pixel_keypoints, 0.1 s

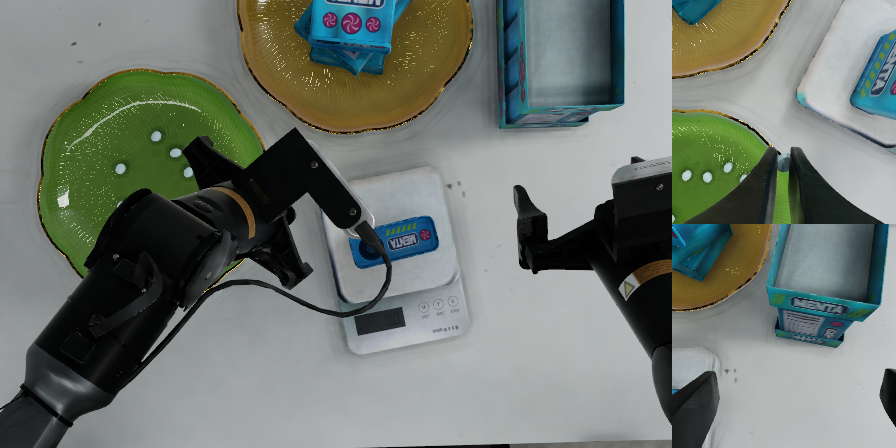R 217 -34 645, -14 -61 78, 97 -24 -2, 99. L -55 -22 670, 23 -16 96, 62 78 -2, 6. Camera 805, -2 0 -100

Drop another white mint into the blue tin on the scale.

R806575500676467500811417500 L444554425500518435483489435
